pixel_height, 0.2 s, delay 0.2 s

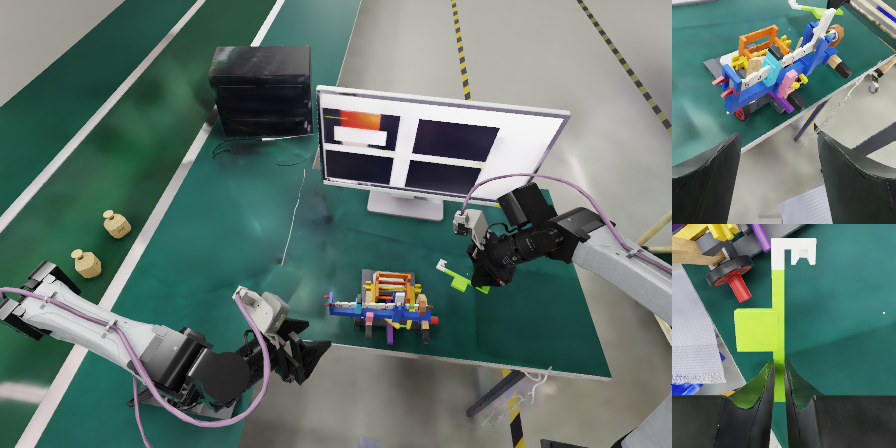R 298 711 392, -50 85 17, 52 14 84, 7. L -39 632 243, 74 17 65, 67 -26 -69, 57. Camera 869, 0 79 61, 100 0 0

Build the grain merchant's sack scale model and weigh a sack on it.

R477280227507473517493 L324330252520510520494
